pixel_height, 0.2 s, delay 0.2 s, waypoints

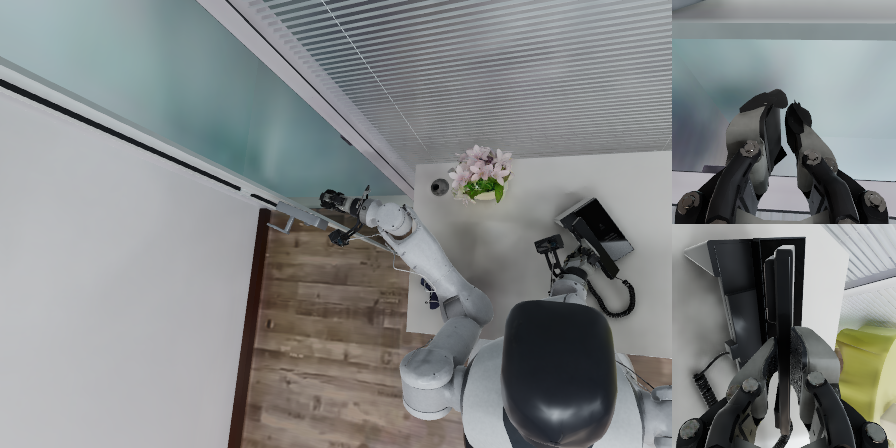R 116 1442 221, 32 57 76, 77 -62 14, 9. L -585 1215 381, -92 6 38, -6 -100 2, 0. Camera 1591, -40 89 22, 91 41 0

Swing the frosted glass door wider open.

R586245149500501500491 L308192384500487501500
